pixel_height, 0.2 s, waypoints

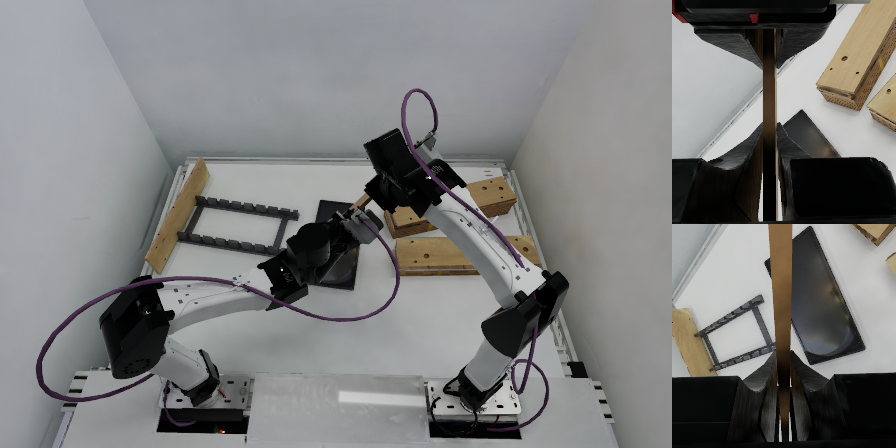R 82 649 538, -3 70 71, 69 53 -49, 8. L 34 674 500, 56 4 82, 69 53 -50, 8. Camera 972, -1 82 57, 100 1 0

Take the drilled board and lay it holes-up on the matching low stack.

R376192325501501499492 L354213298500500500492
